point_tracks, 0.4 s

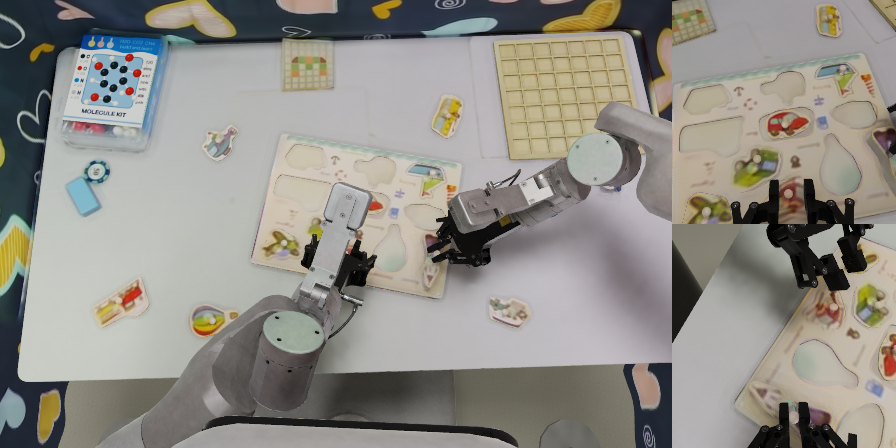R 149 40 813, -65 45 61, -36 -89 27, 8. L 13 31 778, 24 -41 88, 94 32 -11, 22. Camera 839, -1 -28 -96
0: (509.2, 213.5, 0.740)
1: (443.4, 260.9, 0.810)
2: (435.3, 243.0, 0.817)
10: (322.2, 291.6, 0.673)
11: (359.5, 251.4, 0.776)
12: (331.1, 241.5, 0.780)

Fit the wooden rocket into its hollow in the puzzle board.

0: (506.8, 214.7, 0.751)
1: (440.5, 258.5, 0.821)
2: (435.0, 246.0, 0.827)
10: (322.3, 291.6, 0.673)
11: (359.8, 251.5, 0.776)
12: (330.9, 241.4, 0.780)
